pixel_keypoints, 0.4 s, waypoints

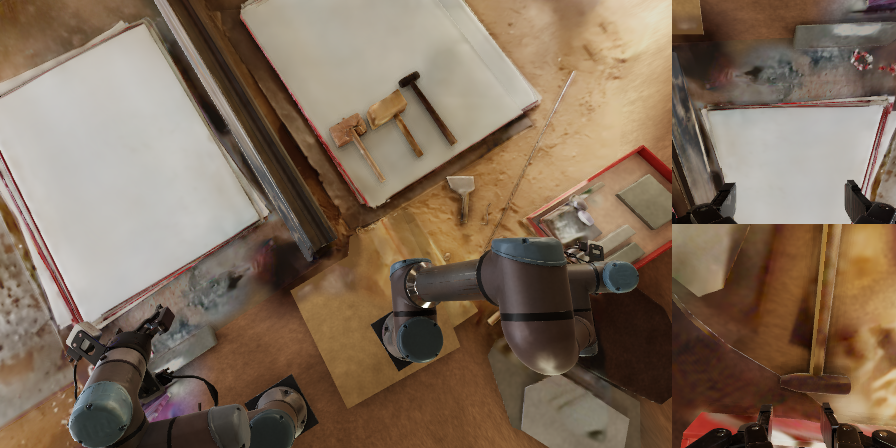R 723 159 1289, 15 11 98, -69 -70 18, 41. L -407 201 868, -25 -24 94, -86 51 -10, 87. Camera 1408, 0 -18 -98

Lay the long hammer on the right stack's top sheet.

R726574527722589521705564525 L295688500283664500331622500
